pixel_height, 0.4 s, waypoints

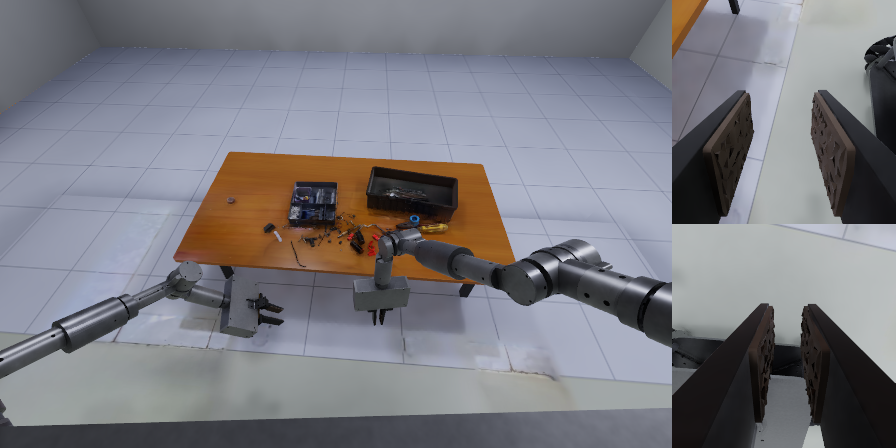R 118 912 427, 1 99 -16, 100 1 10, 13. L -176 866 417, 72 69 9, 14 -1 -99, 29. Base. Camera 1075, -1 75 66, 100 1 0

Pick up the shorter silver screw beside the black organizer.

R364336114484498498501 L292330168499523501499 B500500500
